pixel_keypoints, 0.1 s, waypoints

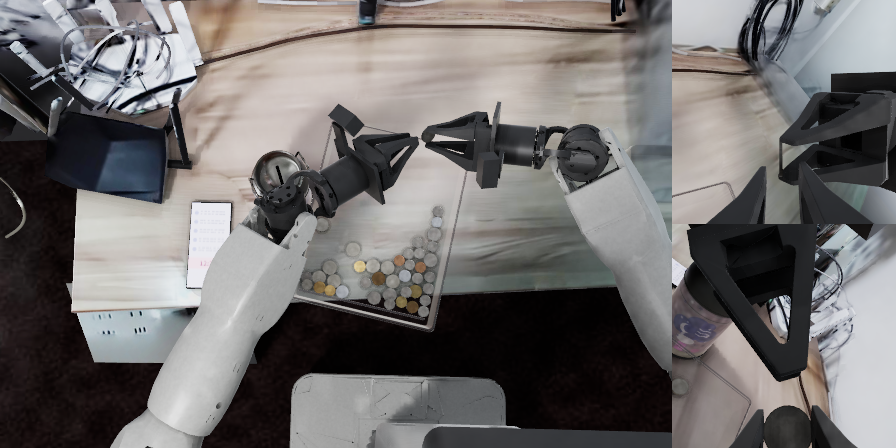R 144 -127 1063, -96 -12 25, -3 -86 -51, 24. L 104 -119 1054, 82 -50 27, 53 48 -70, 18. Camera 1244, 0 -19 -98

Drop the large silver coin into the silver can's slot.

R680383500597387498598356503 L509436505585386503568368506
